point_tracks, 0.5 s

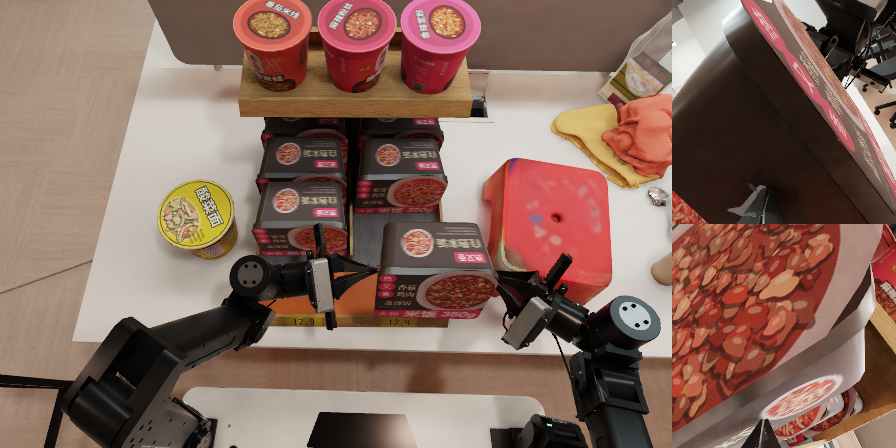R 243 79 673, -80 -50 33, 35 -83 -43, 0. L 57 75 690, 99 -13 -9, 13 99 4, 0. Camera 873, 0 -39 -92
0: (564.3, 317.7, 0.634)
1: (486.9, 278.9, 0.678)
2: (493.2, 268.9, 0.669)
10: (298.4, 279.2, 0.701)
11: (372.0, 276.7, 0.691)
12: (370.5, 264.5, 0.690)

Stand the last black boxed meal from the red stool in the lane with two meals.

0: (557.1, 319.0, 0.636)
1: (479.0, 282.9, 0.677)
2: (484.8, 273.2, 0.667)
10: (298.4, 282.0, 0.700)
11: (372.1, 279.3, 0.691)
12: (370.6, 267.2, 0.689)
